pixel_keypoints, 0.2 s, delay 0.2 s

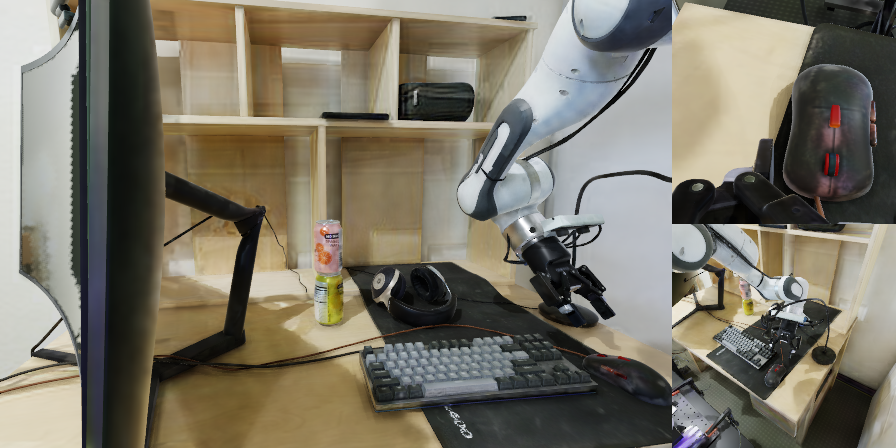R 466 173 586, 29 77 -57, -92 6 -39, 80. Camera 351, 0 -99 -16

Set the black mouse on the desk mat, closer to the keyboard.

done
